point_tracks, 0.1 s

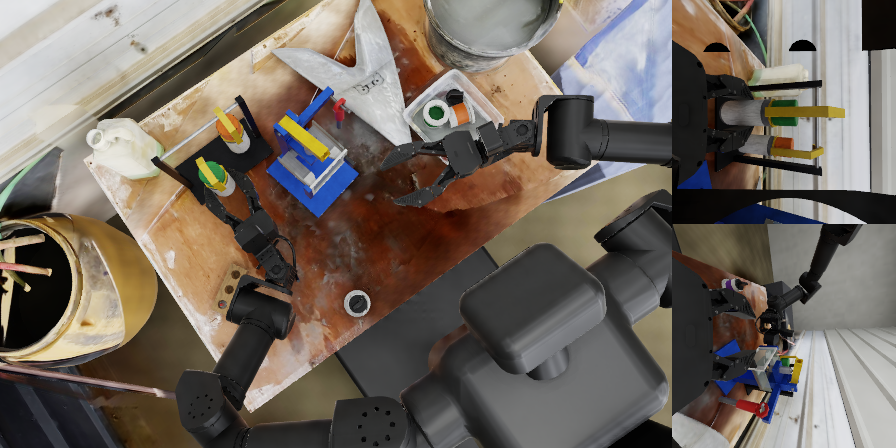R 105 -77 1020, -90 37 21, -35 -93 14, 65. L -252 -93 1140, -60 -74 29, 79 -61 8, 50. Camera 1210, 0 -12 -99
0: (448.8, 159.8, 0.995)
1: (398.3, 204.6, 1.014)
2: (382.3, 164.7, 1.025)
10: (250.7, 222.4, 1.105)
11: (232.9, 171.6, 1.143)
12: (207.0, 191.0, 1.137)

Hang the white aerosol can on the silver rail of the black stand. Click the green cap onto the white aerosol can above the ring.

0: (448.8, 159.8, 0.994)
1: (398.3, 204.8, 1.014)
2: (382.2, 164.6, 1.026)
10: (248.0, 221.3, 1.105)
11: (221.9, 177.0, 1.142)
12: (211.7, 184.9, 1.139)
